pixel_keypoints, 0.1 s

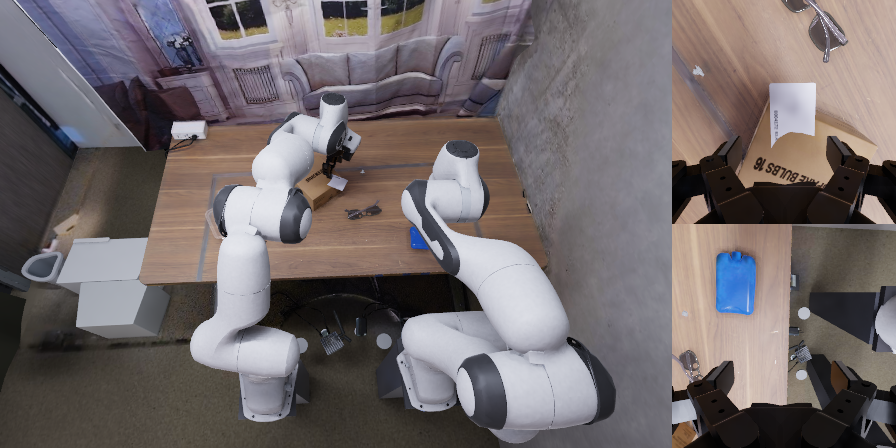R 269 7 1070, -1 52 85, 6 85 -52, 85. L -6 -207 1352, 0 48 87, -44 79 -43, 74. Camera 1245, 0 -48 -88

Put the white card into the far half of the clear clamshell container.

L498385503492434501504403504
